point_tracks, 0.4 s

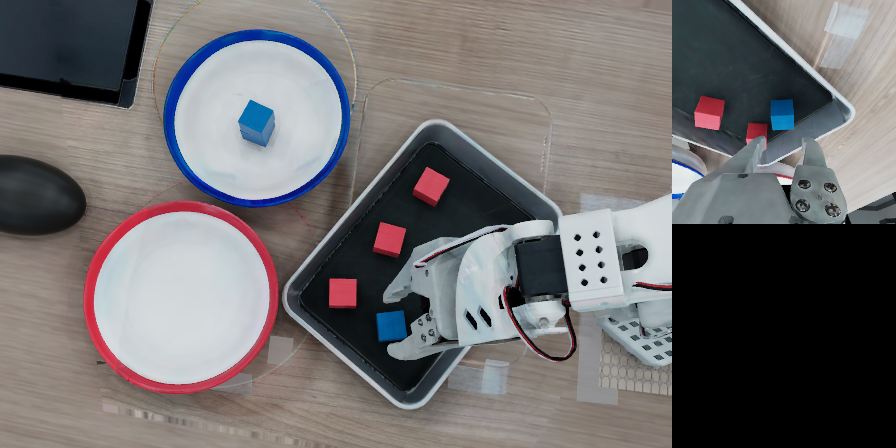R 44 70 616, -45 23 86, 7 97 -23, 28. Camera 666, 0 -20 -98
0: (500.5, 295.1, 0.512)
1: (394.4, 289.7, 0.621)
2: (400.4, 356.1, 0.610)

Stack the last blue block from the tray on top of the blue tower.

0: (502.1, 298.2, 0.513)
1: (396.2, 293.5, 0.621)
2: (402.8, 358.8, 0.611)
